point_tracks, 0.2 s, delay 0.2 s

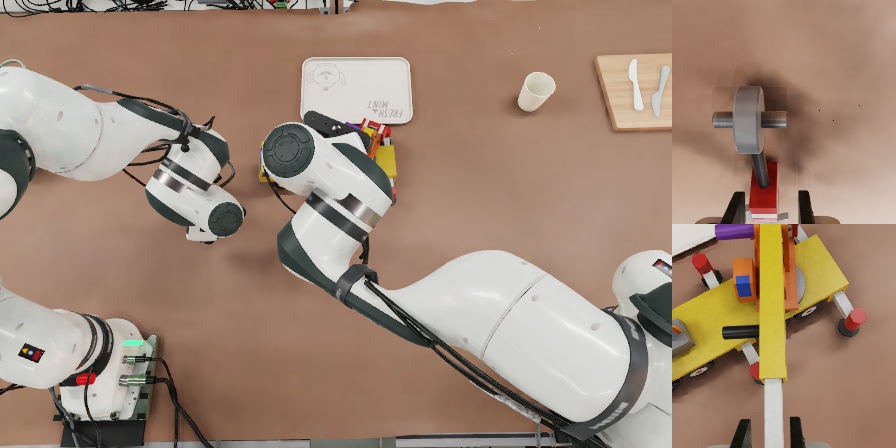R -9 -76 885, 15 3 99, 90 41 -15, 25. L -372 -98 1117, -48 -25 84, -73 64 -23, 34. Camera 1033, -1 -35 -94
0: (320.9, 178.2, 0.766)
1: (321.5, 181.7, 0.888)
2: (341.8, 190.7, 0.882)
10: (199.6, 194.2, 1.016)
11: (180.4, 192.0, 1.111)
12: (197.7, 178.6, 1.123)

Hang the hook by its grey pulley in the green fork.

0: (320.8, 178.0, 0.766)
1: (321.3, 181.7, 0.888)
2: (341.8, 190.7, 0.882)
10: (201.5, 194.5, 1.023)
11: (182.7, 192.4, 1.118)
12: (199.8, 179.1, 1.130)
